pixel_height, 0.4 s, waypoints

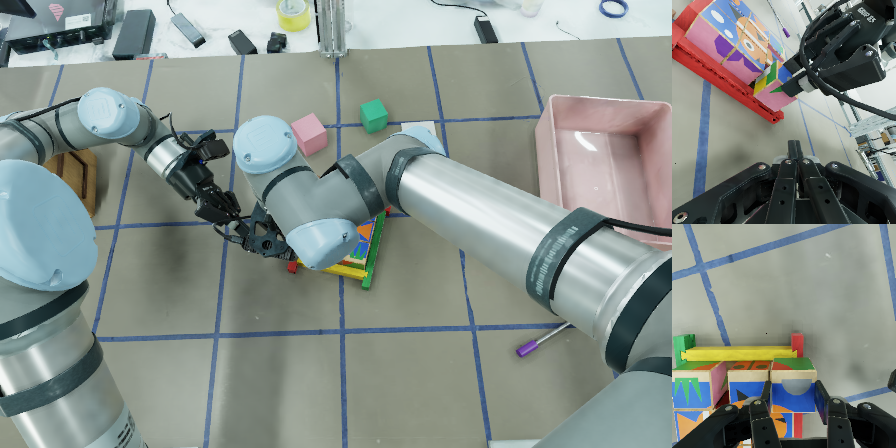R -102 723 297, 1 100 0, -97 0 24, 45. L -210 730 318, 69 36 -63, -16 -77 -62, 1. Camera 801, -4 91 41, 100 4 0

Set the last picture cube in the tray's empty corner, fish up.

R303238077500500500460 L243230071500500500499
